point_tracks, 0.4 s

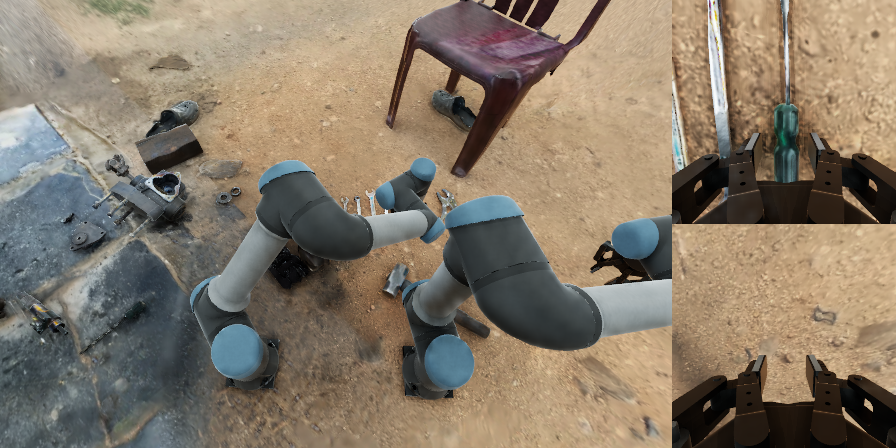R 719 137 877, -3 51 86, 54 74 -41, 36. L 255 -21 1226, -3 50 86, 100 -4 6, 42. Camera 1072, 2 -50 -87
0: (641.6, 256.2, 0.773)
1: (595.2, 266.8, 0.888)
2: (613.6, 283.5, 0.865)
10: (411.2, 200.2, 1.122)
11: (412.1, 218.0, 1.228)
12: (395.9, 218.7, 1.224)

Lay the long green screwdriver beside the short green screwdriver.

0: (641.6, 256.2, 0.773)
1: (595.2, 266.8, 0.888)
2: (613.6, 283.6, 0.865)
10: (412.6, 187.6, 1.065)
11: (413.6, 207.3, 1.171)
12: (396.2, 208.0, 1.167)
